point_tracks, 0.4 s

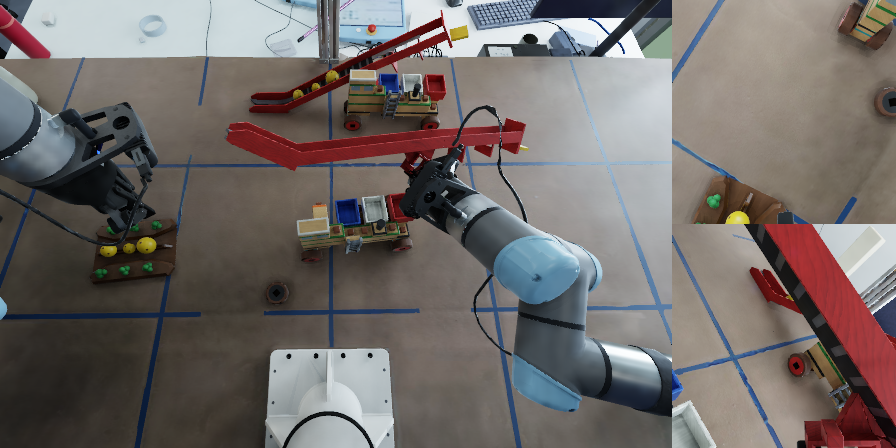R 153 -104 568, -27 -53 80, 49 -79 -36, 6. L -318 -20 467, -1 32 95, 51 82 -27, 1. Camera 699, 1 -32 -95
0: (446.2, 200.1, 0.472)
1: (407.7, 178.0, 0.572)
2: (415.1, 167.1, 0.563)
10: (84.8, 177.1, 0.354)
11: (147.0, 216.9, 0.464)
12: (143.1, 206.9, 0.470)

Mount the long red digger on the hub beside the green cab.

0: (375.0, 191.9, 0.508)
1: (350.6, 162.2, 0.595)
2: (354.0, 153.7, 0.583)
10: (80.2, 86.0, 0.298)
11: (166.2, 173.8, 0.391)
12: (156.5, 139.5, 0.422)
